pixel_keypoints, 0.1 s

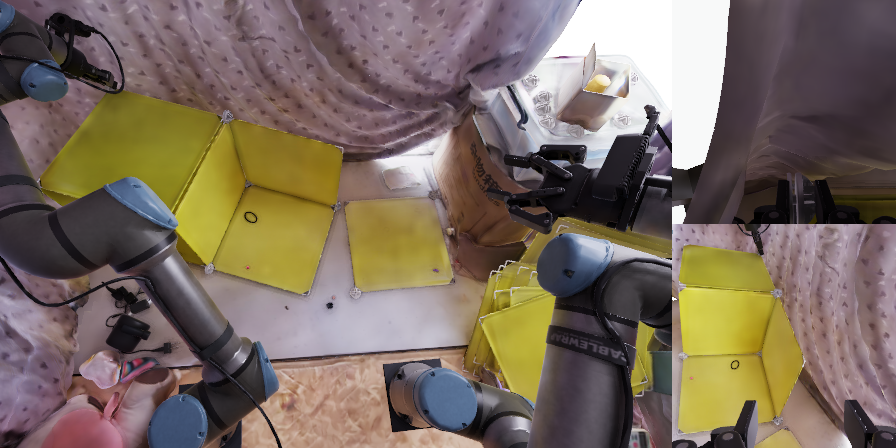R 268 -77 538, -69 -30 66, 51 -85 15, 60. L -642 -398 939, 7 -2 100, 96 26 -7, 19. Camera 1098, 5 -42 -91

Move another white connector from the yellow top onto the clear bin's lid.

R751456500654458500673401499 L237259495277290496271288495
